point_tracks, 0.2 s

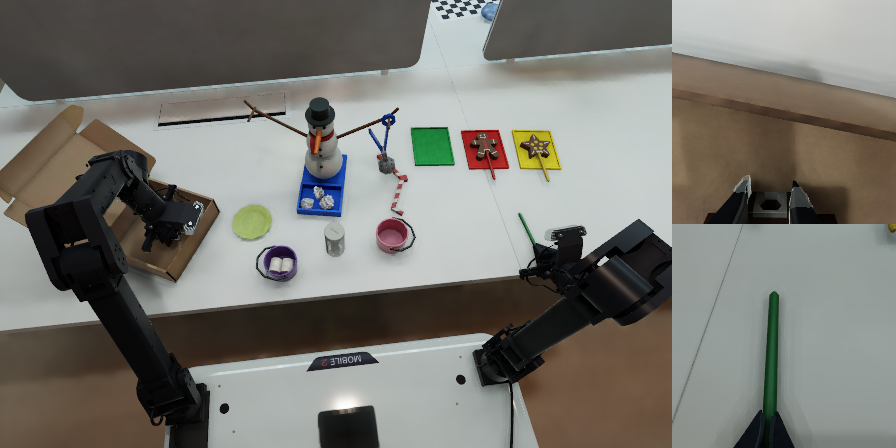R 467 56 892, -14 -49 86, 98 -16 7, 6. L -379 23 925, 19 51 84, -16 86 -49, 22. Camera 824, -2 -49 -87
0: (572.8, 280.1, 0.789)
1: (532.6, 249.1, 0.892)
2: (543.2, 247.3, 0.893)
10: (148.0, 205.7, 0.825)
11: (174.8, 241.1, 0.915)
12: (181.0, 226.0, 0.935)

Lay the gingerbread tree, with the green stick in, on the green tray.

0: (575.1, 277.3, 0.775)
1: (535.1, 246.1, 0.878)
2: (543.3, 244.7, 0.880)
10: (143.7, 201.3, 0.810)
11: (173.0, 233.7, 0.905)
12: (176.1, 226.4, 0.915)
